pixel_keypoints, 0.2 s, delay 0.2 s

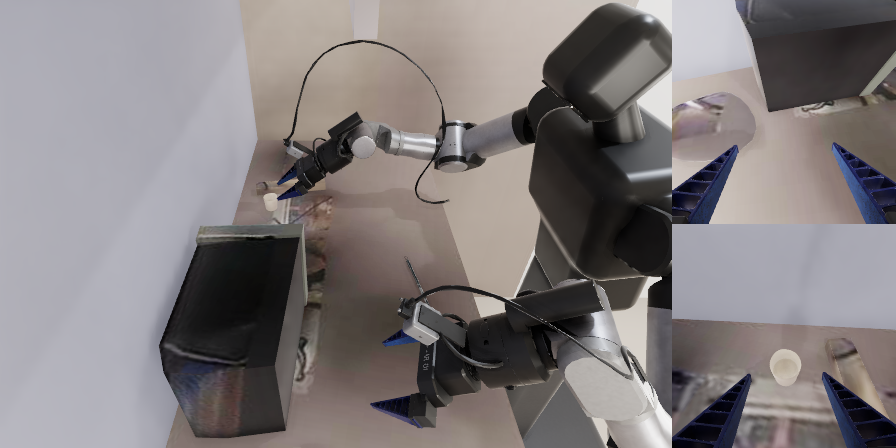R -166 -101 1203, -86 44 25, -11 -63 77, 77. L 71 224 618, -79 31 53, 25 -62 74, 103. Camera 759, 0 -77 -64

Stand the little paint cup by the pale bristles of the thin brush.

R471433512437474516437449509
